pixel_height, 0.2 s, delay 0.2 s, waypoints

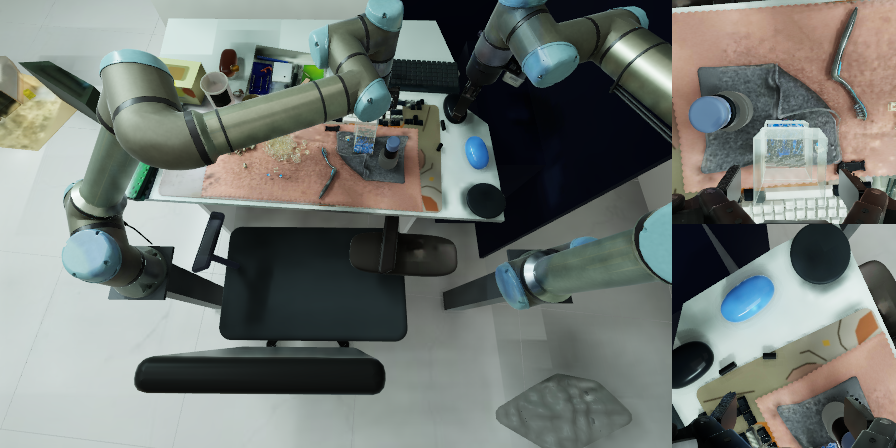R 341 713 582, -1 100 0, -52 0 -86, 87. L 98 778 612, -1 100 0, -99 0 16, 81. Camera 957, 0 94 33, 100 0 0

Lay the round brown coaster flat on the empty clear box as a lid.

R463106244500500500501 L369110190500500500507
